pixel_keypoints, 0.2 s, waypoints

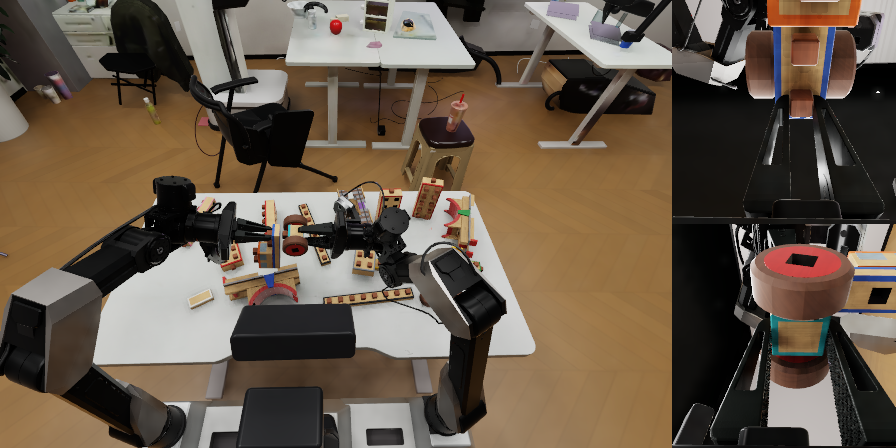R -69 24 635, -99 -3 -17, -15 63 76, 31. L -144 19 618, 96 10 25, -8 -78 62, 13. Camera 804, 1 -63 -78

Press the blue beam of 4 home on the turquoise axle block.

R523519500467513519467522482 L372505504434508497433520510
